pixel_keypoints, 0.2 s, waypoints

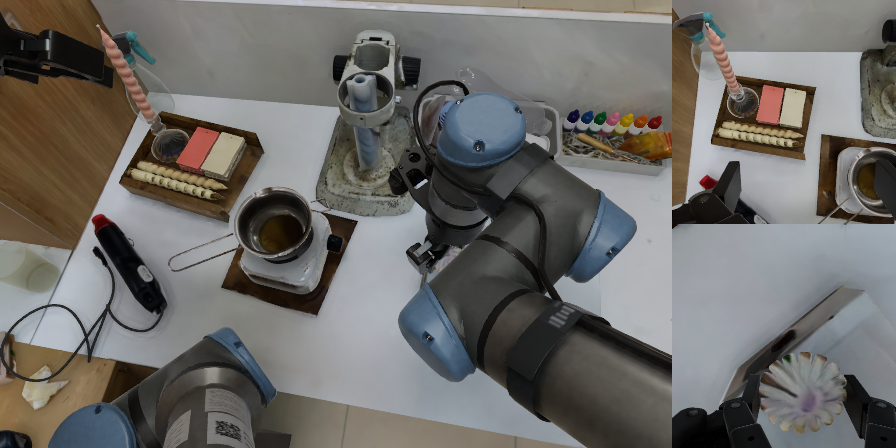R 166 47 689, 9 44 89, 80 -56 20, 58. L -289 -162 493, 18 -3 98, 98 10 -18, 88. Camera 753, -9 -44 -89

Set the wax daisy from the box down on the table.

R573511509562574511576547505
